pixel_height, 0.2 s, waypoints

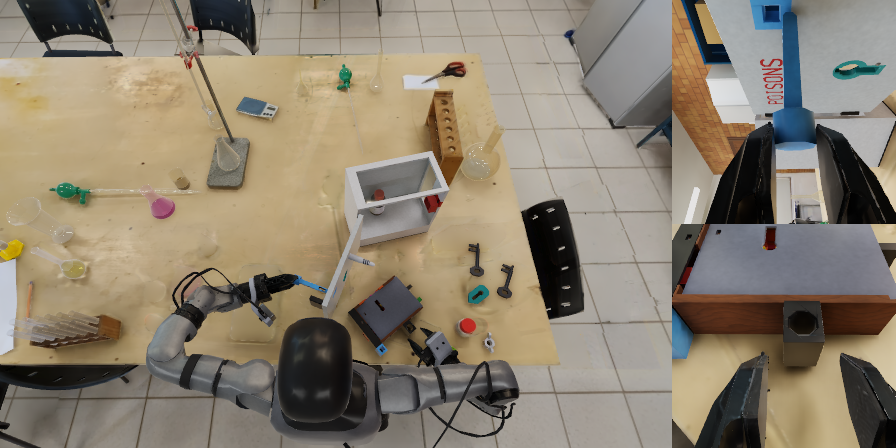R 210 986 149, -53 50 69, 79 0 62, 40. L -111 827 259, 96 2 28, -2 100 2, 22. Camera 1024, -1 90 44, 100 1 0

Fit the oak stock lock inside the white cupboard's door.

R413332029500500499499 L294280198500500500488
